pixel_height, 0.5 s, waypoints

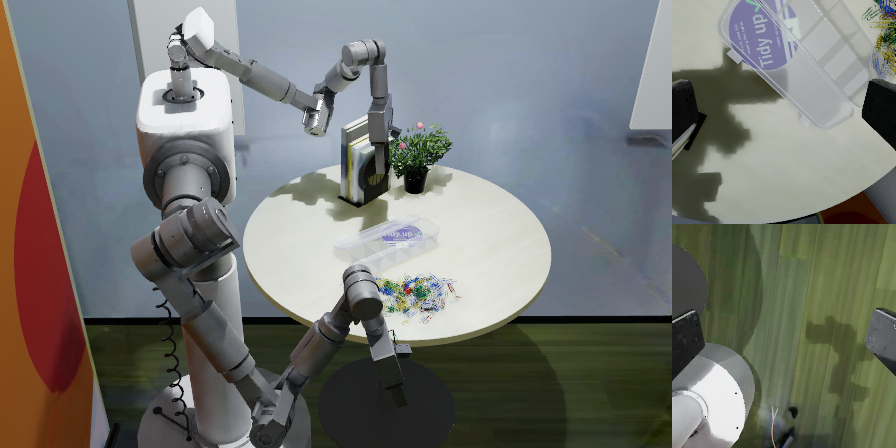R 129 1213 1160, 28 96 5, 15 0 -99, 94. L 131 1055 1847, 7 99 -14, -18 -12 -98, 94. Camera 1297, 0 56 83, 100 0 0

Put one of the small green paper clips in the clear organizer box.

R394385083 L399227136488551464500
